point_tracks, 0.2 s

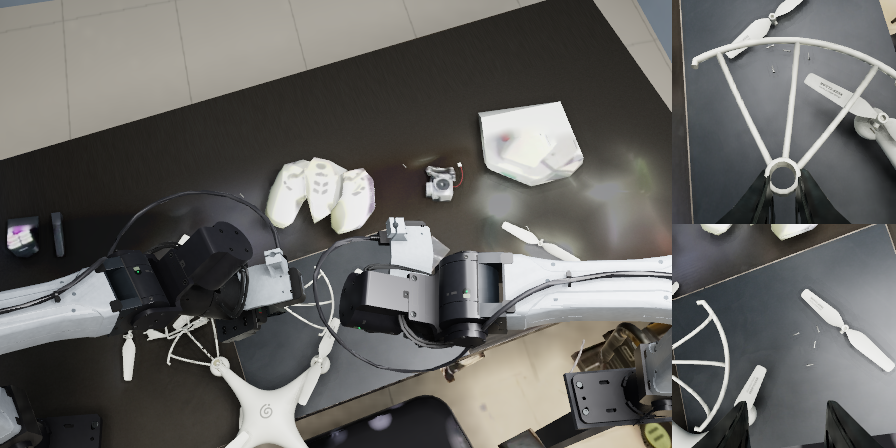R 60 94 878, -27 -2 96, 96 1 27, 37. L -84 112 932, 60 19 78, 20 91 -37, 14. Camera 1010, -1 -43 -90
0: (416.9, 308.5, 0.762)
1: (361.1, 295.9, 0.870)
2: (402.3, 294.9, 0.885)
10: (212.1, 295.2, 0.838)
11: (278.0, 316.3, 0.925)
12: (274.0, 292.8, 0.938)

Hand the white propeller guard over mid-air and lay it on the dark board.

0: (417.0, 308.7, 0.762)
1: (361.6, 295.9, 0.870)
2: (401.8, 295.0, 0.885)
10: (229.7, 280.6, 0.837)
11: (295.6, 295.7, 0.926)
12: (290.4, 275.0, 0.937)
